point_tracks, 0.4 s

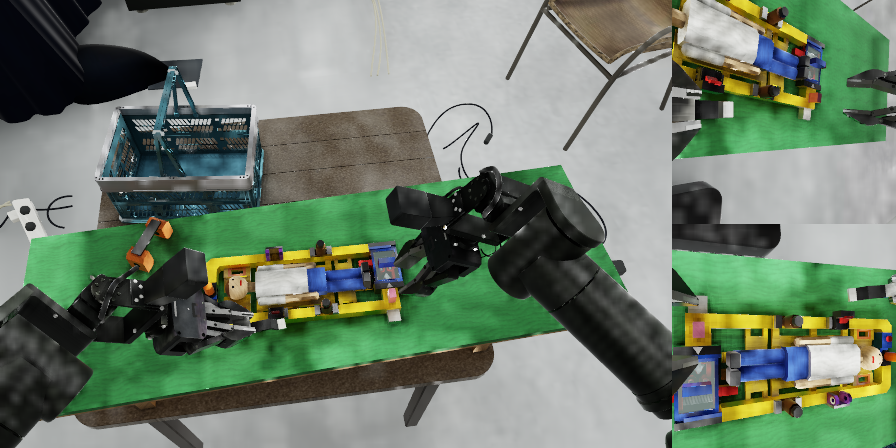R 109 79 792, -50 52 69, -11 -83 55, 39. L -135 145 748, 72 22 66, 24 81 -53, 16. Camera 937, 0 -55 -84
0: (461.2, 235.8, 0.710)
1: (411.9, 293.9, 0.776)
2: (404.5, 259.2, 0.808)
10: (162.4, 316.7, 0.668)
11: (242.9, 337.3, 0.738)
12: (239.3, 314.2, 0.757)

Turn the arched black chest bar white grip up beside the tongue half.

0: (461.2, 235.8, 0.710)
1: (411.9, 294.1, 0.775)
2: (404.4, 259.0, 0.808)
10: (187.6, 305.7, 0.707)
11: (257.2, 344.1, 0.762)
12: (260.5, 331.2, 0.772)
